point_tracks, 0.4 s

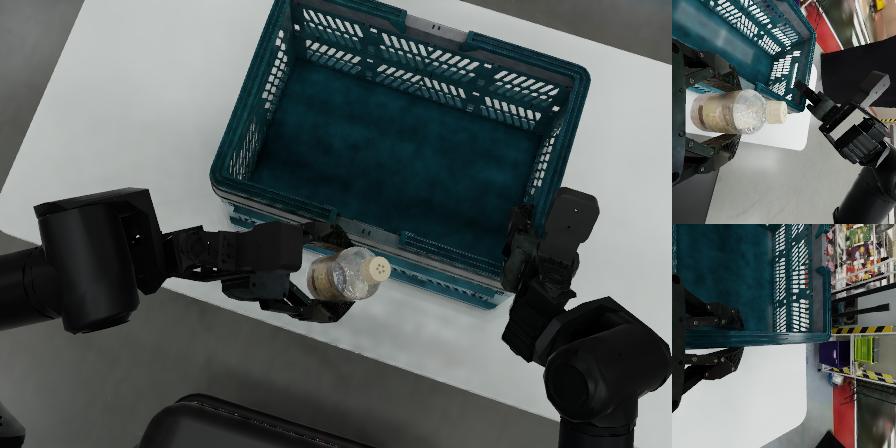R 272 -11 1147, 22 -45 86, 95 32 -7, 19. L 19 64 1053, 76 14 63, -2 98 -19, 53. Camera 1333, 0 -24 -97
0: (539.9, 260.4, 1.043)
1: (527.3, 211.2, 1.149)
2: (555.8, 220.6, 1.146)
10: (271.5, 265.9, 0.977)
11: (350.7, 306.6, 1.047)
12: (351.8, 246.8, 1.060)

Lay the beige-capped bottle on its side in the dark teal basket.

0: (539.9, 260.4, 1.044)
1: (531.4, 212.6, 1.148)
2: (551.6, 219.3, 1.146)
10: (274.7, 220.1, 0.929)
11: (339.5, 255.5, 1.023)
12: (346.1, 198.9, 1.023)
